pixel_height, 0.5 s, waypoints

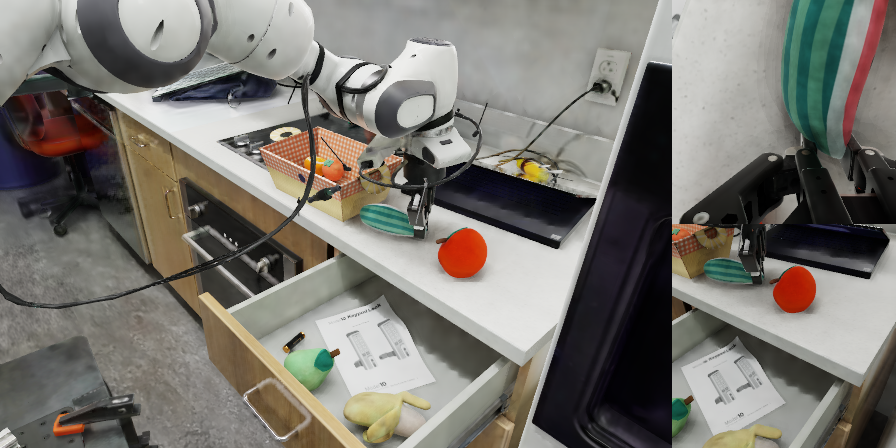R 162 478 789, 5 100 5, 36 -7 93, 23. Camera 695, 0 51 86, 100 0 0

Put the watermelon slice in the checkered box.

R420174327500492498477
